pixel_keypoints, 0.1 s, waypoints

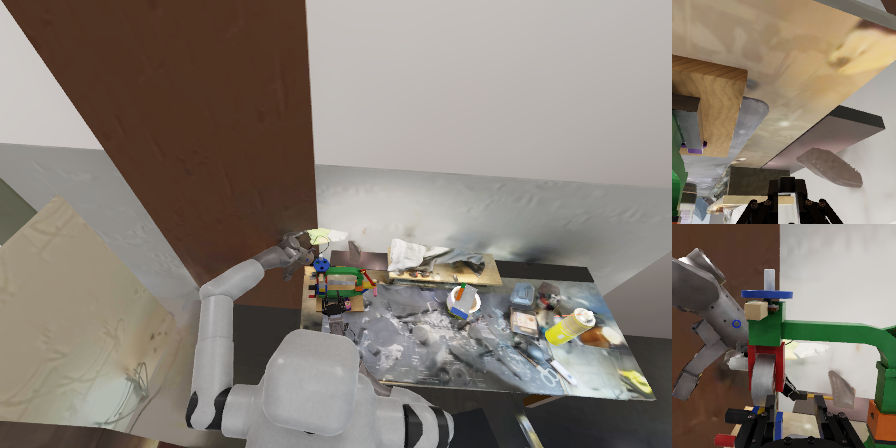R -15 268 1121, -13 -81 57, 99 -10 8, 36. L -31 190 1302, 58 36 73, -33 -72 61, 15. Camera 1193, 2 -65 -76

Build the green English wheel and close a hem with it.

R500653500488607500505604500 L476552496493561493494566500
